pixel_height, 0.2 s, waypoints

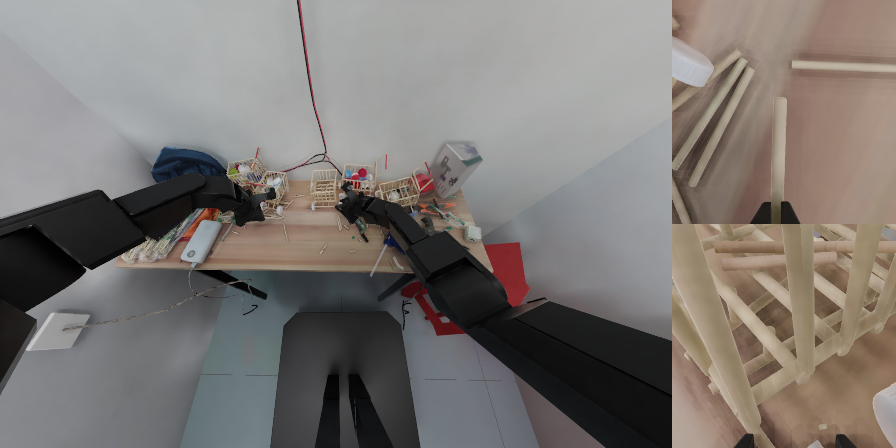R 12 586 415, -67 53 52, 62 -1 79, 29. L -253 538 327, 21 97 14, 36 6 -93, 3. Base. Camera 608, 0 87 49, 100 0 0

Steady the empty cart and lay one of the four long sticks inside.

R340206021500500500499 L261216088499495502498 B500500500
